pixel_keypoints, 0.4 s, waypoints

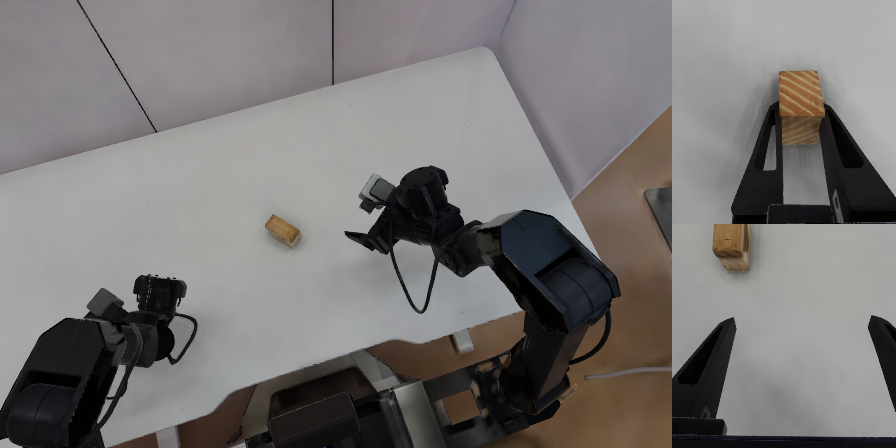R 49 -16 959, -65 -14 74, 53 -79 31, 84. L -357 187 994, -42 5 91, 54 -79 29, 24. Camera 1011, 0 -36 -93

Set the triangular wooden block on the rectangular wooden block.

R578501497511524497543451499 L315659488310641485303655492
